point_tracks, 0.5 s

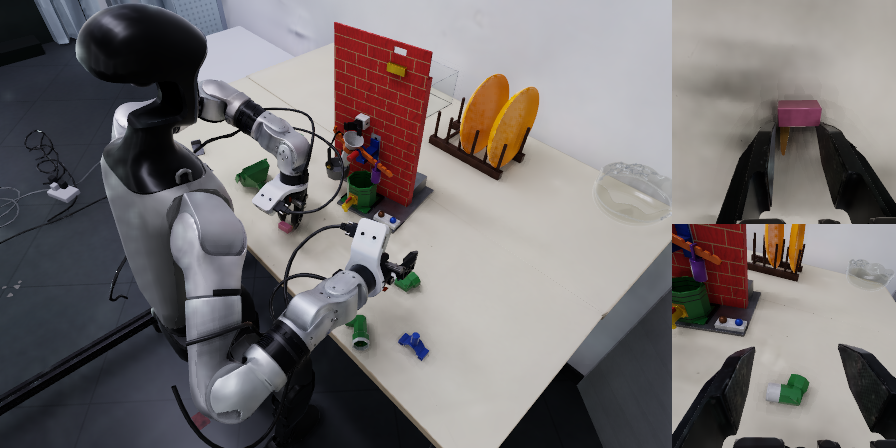R 102 42 742, 59 -38 72, 81 30 -50, 60. L -104 -4 934, -10 79 61, -79 -44 43, 28. Camera 683, 0 -70 -72
0: (356.7, 281.7, 0.656)
1: (375.5, 241.0, 0.763)
2: (416.8, 256.6, 0.722)
10: (289.7, 174.3, 0.861)
11: (279.4, 217.3, 0.944)
12: (295.9, 227.1, 0.923)

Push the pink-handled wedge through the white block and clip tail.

0: (356.7, 281.6, 0.656)
1: (375.6, 241.0, 0.762)
2: (416.7, 256.5, 0.722)
10: (288.2, 163.4, 0.843)
11: (282.6, 210.9, 0.920)
12: (289.7, 215.1, 0.911)
